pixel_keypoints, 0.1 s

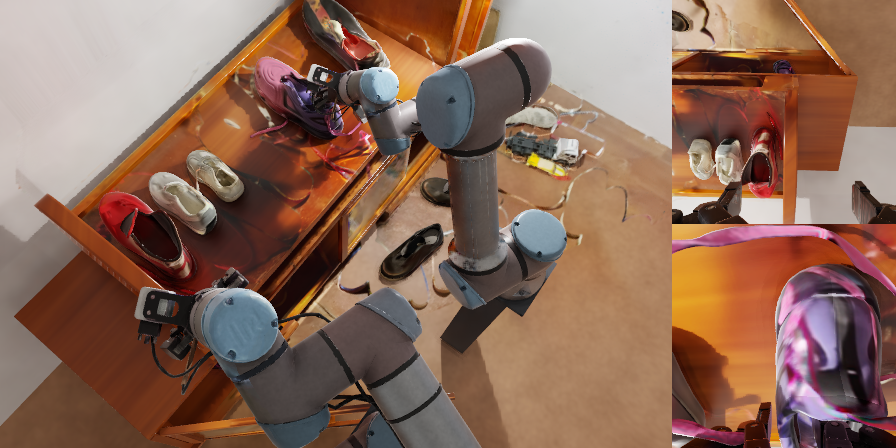R -40 -344 1492, -45 -16 88, -71 66 -24, 35. L -216 134 895, -38 8 92, -61 72 -32, 88. Camera 1871, 0 -41 -91

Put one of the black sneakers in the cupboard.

R506300500493292500476315499
